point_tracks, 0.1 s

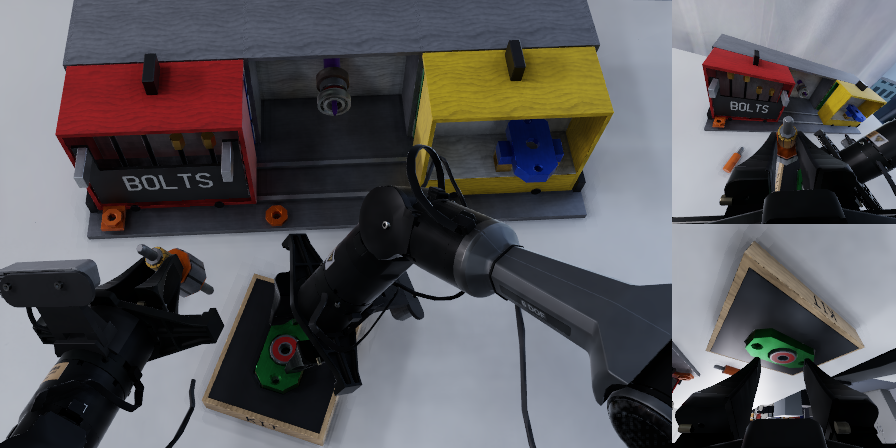R -48 121 730, -49 56 67, 33 83 -45, 47. L -153 39 627, 23 -61 76, 94 -5 -33, 20. Camera 755, 0 -48 -88
0: (348.1, 283.4, 0.650)
1: (279.4, 313.5, 0.745)
2: (299.2, 373.2, 0.715)
10: (93.9, 374.4, 0.536)
11: (180.6, 268.4, 0.621)
12: (141.3, 269.8, 0.634)

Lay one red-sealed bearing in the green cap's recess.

0: (375.4, 266.9, 0.634)
1: (298.5, 298.4, 0.728)
2: (318.6, 359.7, 0.697)
10: (124.9, 375.5, 0.539)
11: (205.6, 277.0, 0.629)
12: (177.1, 275.0, 0.637)
